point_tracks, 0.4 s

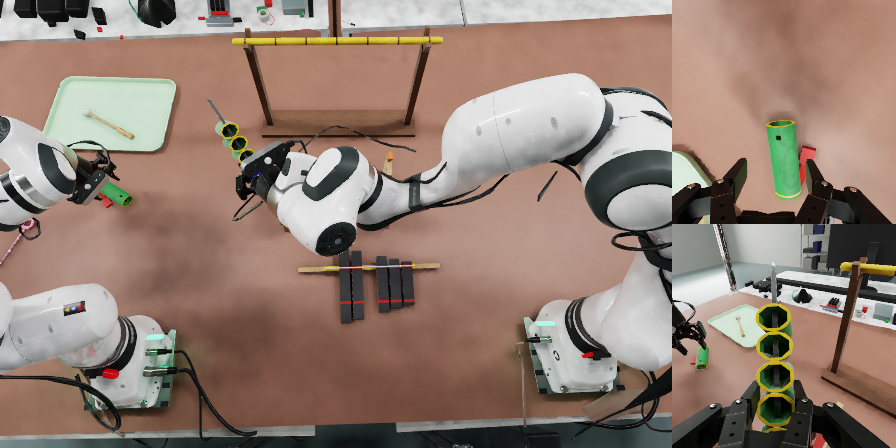R -185 -133 880, -53 -46 72, 79 -57 22, 39. L -620 -99 1081, 4 21 98, -61 78 -14, 64. Camera 1039, -2 -36 -93
0: (274.3, 184.7, 0.794)
1: (240.2, 170.8, 0.873)
2: (262.8, 156.4, 0.887)
10: (76.8, 172.5, 0.964)
11: (95.7, 199.3, 1.075)
12: (117.2, 175.3, 1.087)

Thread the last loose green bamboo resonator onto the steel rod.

0: (274.4, 184.7, 0.794)
1: (247.8, 166.1, 0.878)
2: (255.5, 161.3, 0.882)
10: (89.7, 170.4, 0.995)
11: (105.2, 204.3, 1.092)
12: (126.2, 181.0, 1.118)
